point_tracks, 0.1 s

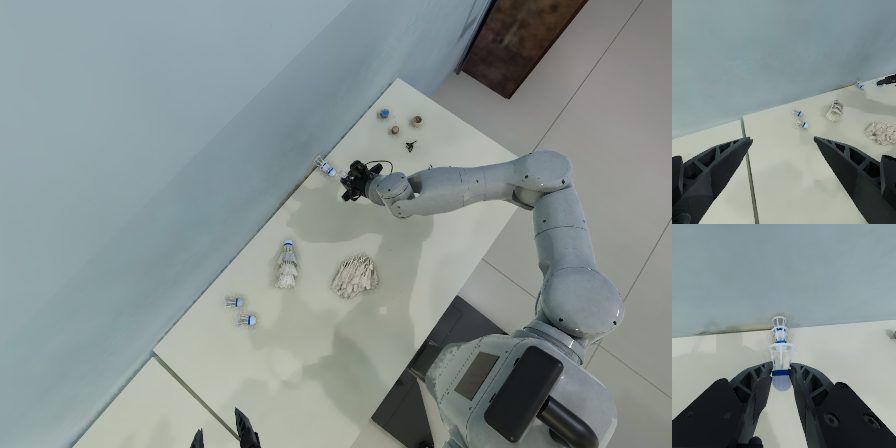R 36 -143 1040, -48 -32 82, 74 -66 18, 22. L -247 425 712, -38 -53 76, 88 -46 12, 79. Camera 1045, 0 -26 -96
0: (369.4, 186.4, 0.941)
1: (342.7, 182.0, 1.036)
2: (352.7, 173.4, 1.043)
10: (227.0, 489.0, 0.621)
11: (240.7, 412.7, 0.718)
12: (197.6, 437.4, 0.706)

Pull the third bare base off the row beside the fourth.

0: (371.0, 182.6, 0.912)
1: (344.9, 176.6, 1.007)
2: (351.4, 171.0, 1.012)
